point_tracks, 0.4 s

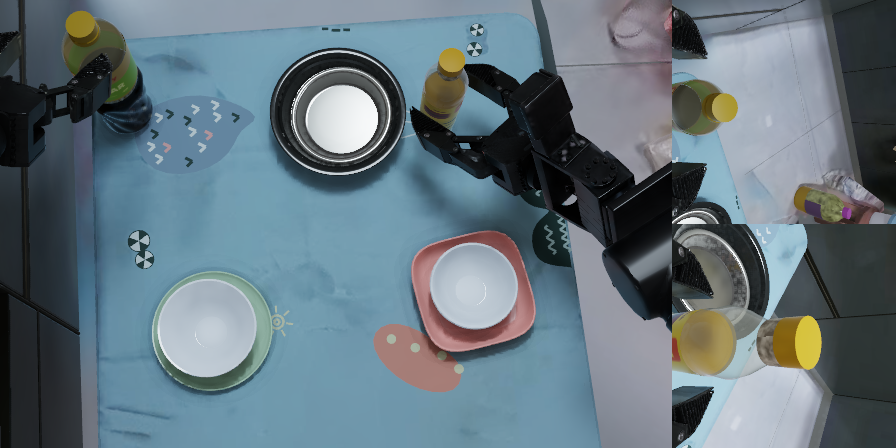R 114 -146 1131, -61 -50 62, 73 -66 18, 41. L -262 -164 961, 20 -55 81, 96 26 -7, 49. Camera 1158, 0 -25 -97
0: (513.8, 142.3, 1.057)
1: (418.1, 111.5, 1.126)
2: (456.7, 76.9, 1.137)
10: (2.7, 110.8, 0.864)
11: (96.1, 61.7, 0.958)
12: (28.0, 44.1, 0.963)

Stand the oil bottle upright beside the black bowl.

0: (512.9, 142.2, 1.059)
1: (409.2, 118.9, 1.126)
2: (464.6, 69.2, 1.141)
10: (2.7, 105.7, 0.869)
11: (94.5, 57.2, 0.964)
12: (27.1, 40.0, 0.968)
